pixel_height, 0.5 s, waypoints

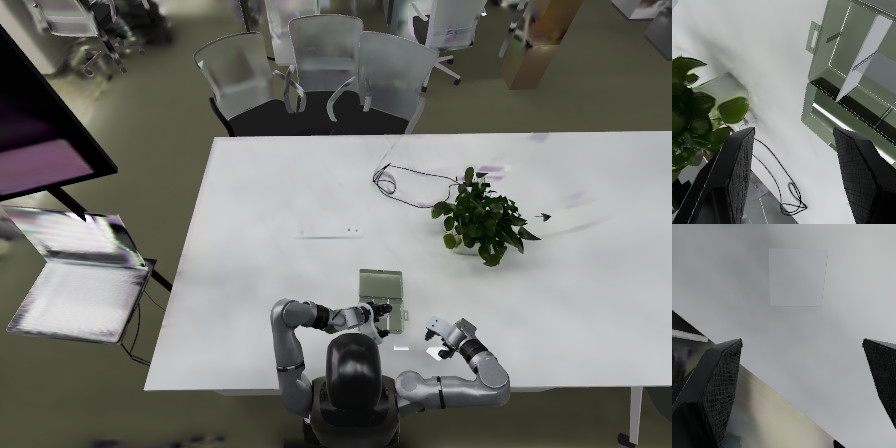R 334 1099 252, 0 100 -1, 65 1 76, 66. L 133 1016 342, 66 66 35, -70 71 -3, 44. Camera 1192, -1 83 55, 100 2 0

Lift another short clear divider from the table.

R440353009500502499501 L384311176500500500501
